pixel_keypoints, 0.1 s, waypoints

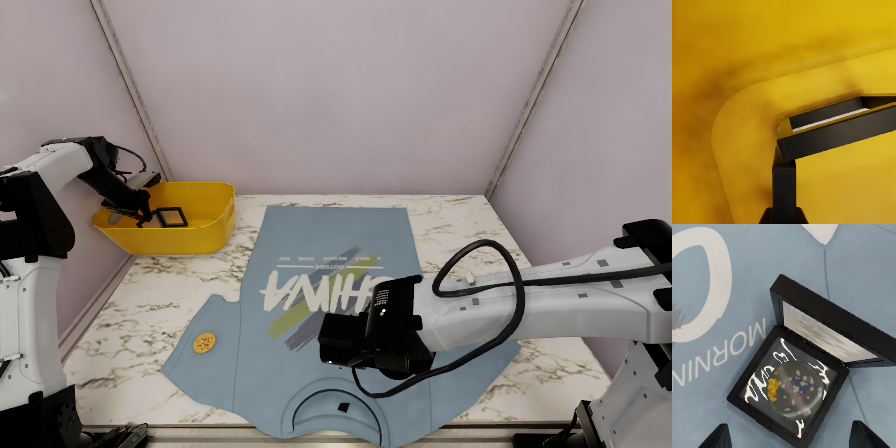R 130 213 509, 30 27 92, 87 32 -38, 59. L -546 -22 776, 8 53 85, 97 14 -18, 9. Camera 561, 1 -77 -64

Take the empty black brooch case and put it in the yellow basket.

R564684500548654502591686497 L276446484311487487306486485
